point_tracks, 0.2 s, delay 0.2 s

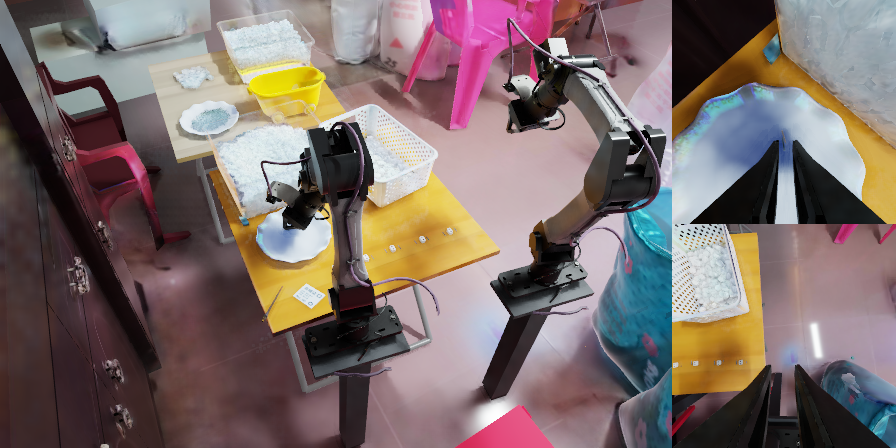R 423 -227 1230, -17 28 95, 94 -24 24, 23. L -122 -1 1336, -50 45 74, 36 -67 65, 13. Camera 991, -1 -69 -72
0: (543.3, 102.1, 1.116)
1: (507.8, 129.4, 1.225)
2: (523.5, 125.7, 1.235)
10: (310.1, 201.0, 1.247)
11: (291.3, 219.2, 1.347)
12: (285.8, 227.9, 1.325)

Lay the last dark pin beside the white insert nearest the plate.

0: (543.4, 102.0, 1.116)
1: (507.8, 129.4, 1.225)
2: (523.5, 125.7, 1.235)
10: (310.8, 206.3, 1.254)
11: (292.3, 224.3, 1.354)
12: (286.8, 232.7, 1.333)
